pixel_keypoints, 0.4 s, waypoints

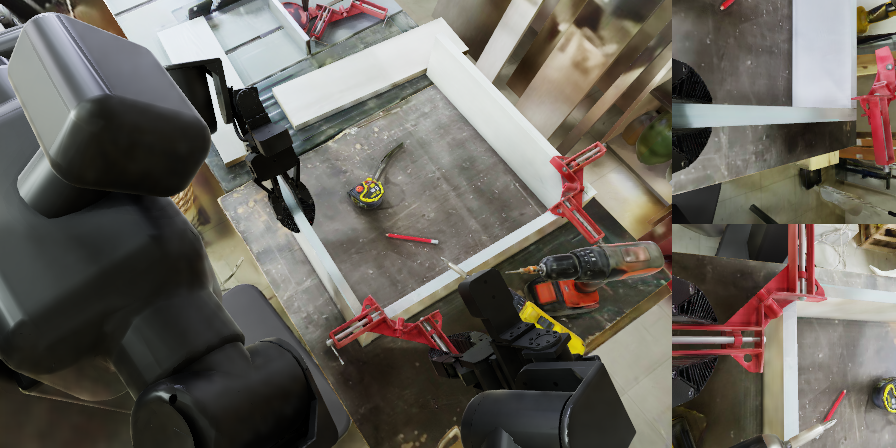R 170 196 770, -30 12 95, 84 -43 32, 29. L -66 -3 931, 37 85 37, -86 47 -21, 19. Camera 950, 0 -41 -91

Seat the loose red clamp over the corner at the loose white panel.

R640683512592675516602666504 L438414501460503503470496499
